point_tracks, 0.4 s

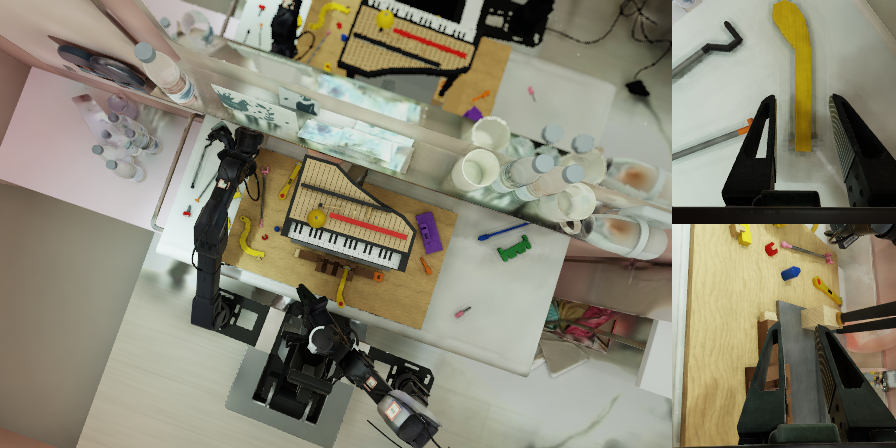R -91 173 1093, -53 -70 48, 20 -66 -73, 20. L -312 -243 1261, -38 -47 79, 82 -57 5, 32. Camera 1296, 0 -6 -100
0: (325.0, 327.4, 1.036)
1: (300.0, 294.1, 1.108)
2: (302.2, 285.9, 1.079)
10: (240.5, 157.5, 1.165)
11: (239.8, 138.9, 1.262)
12: (225.5, 148.6, 1.259)

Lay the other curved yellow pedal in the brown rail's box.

0: (327.0, 335.1, 1.024)
1: (300.4, 298.8, 1.085)
2: (300.1, 293.8, 1.051)
10: (240.6, 157.6, 1.165)
11: (239.7, 139.0, 1.262)
12: (225.7, 148.5, 1.259)
